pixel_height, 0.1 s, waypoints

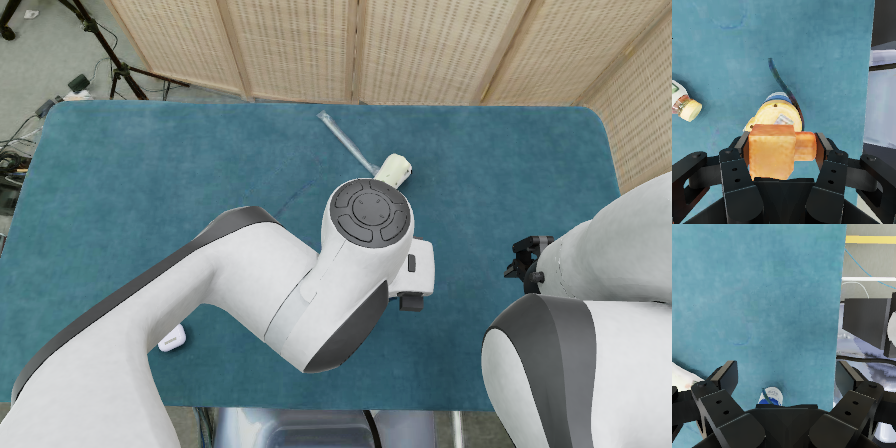R 239 538 95, 2 100 1, -1 1 -100, 85. L 30 640 136, 0 100 0, -7 0 -100, 53. Camera 855, 0 93 37, 100 0 0

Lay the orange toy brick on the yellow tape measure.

L357296196499500500460
